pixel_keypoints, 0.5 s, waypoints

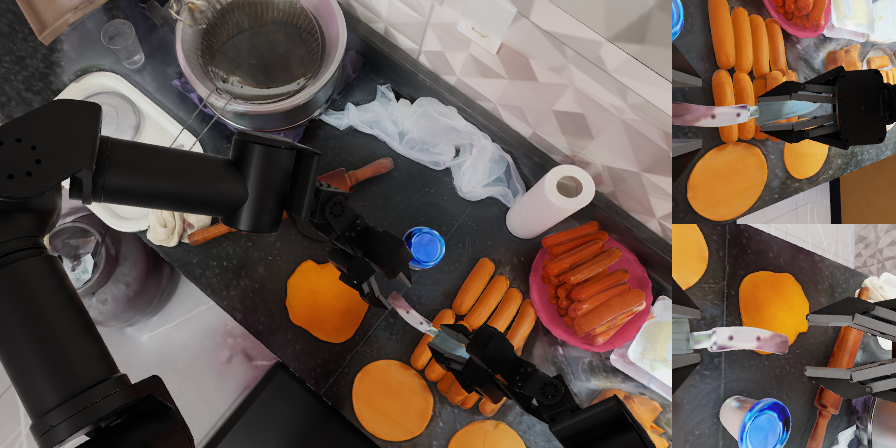R 170 186 862, -56 -23 80, 61 -76 21, 27. L 87 103 846, 53 64 56, -67 72 -18, 40. Camera 1026, 0 -26 -97

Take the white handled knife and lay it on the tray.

R667726500603683503610667497 L525548540550635538573597537
